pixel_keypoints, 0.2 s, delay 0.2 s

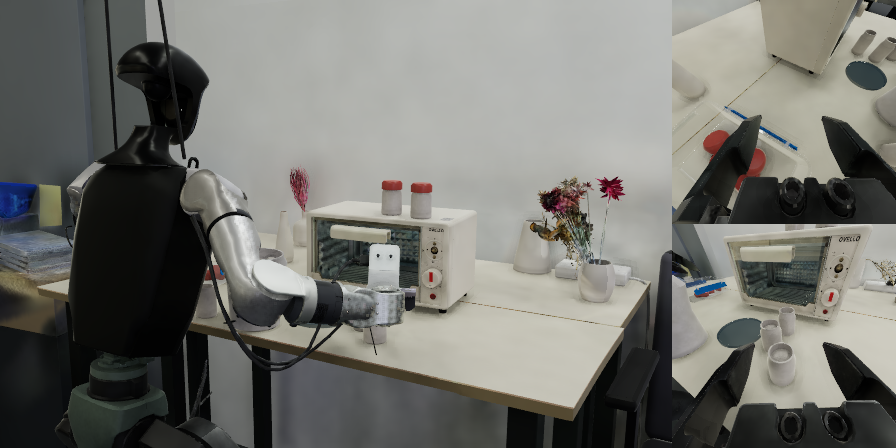R 75 128 1130, 5 4 100, 100 2 -5, 71. L -238 30 1488, 82 56 11, 4 14 -99, 62. Camera 412, 0 -98 -18

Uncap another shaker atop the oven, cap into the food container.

R567530561542530555591532553 L380435468410481430433475432
